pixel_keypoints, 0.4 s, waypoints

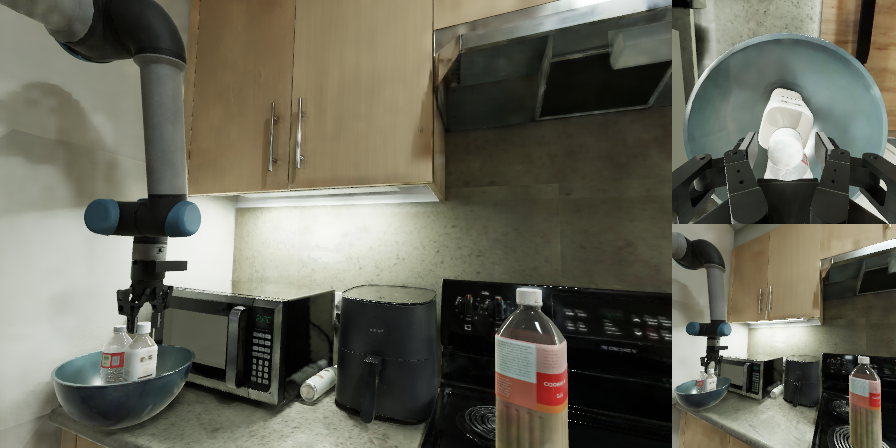R -465 243 791, -3 100 -9, -37 -9 -93, 51. Camera 412, 3 -100 8

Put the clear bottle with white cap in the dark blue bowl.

R313537490323609494293614484
